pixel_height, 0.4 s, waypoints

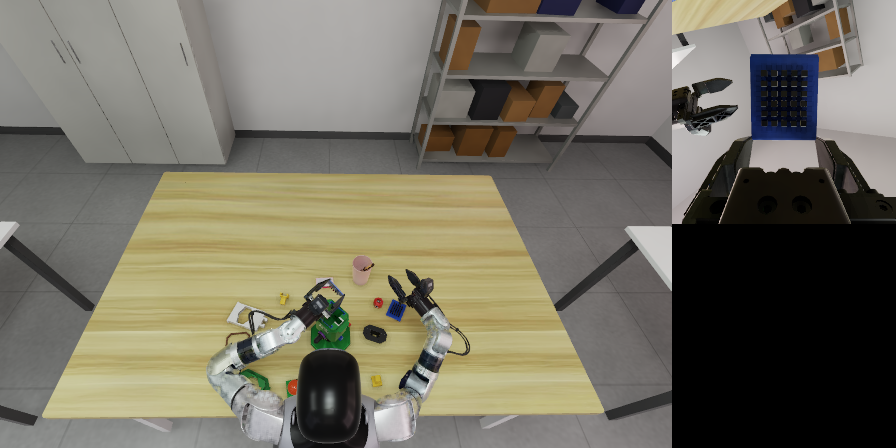R 214 842 517, -53 -12 84, -74 -42 -52, 81. L 17 815 452, 68 -3 73, -69 -34 64, 55. Camera 1116, 2 76 65, 100 -3 0

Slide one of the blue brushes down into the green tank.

R436282261500563489501 L336298258449495493459
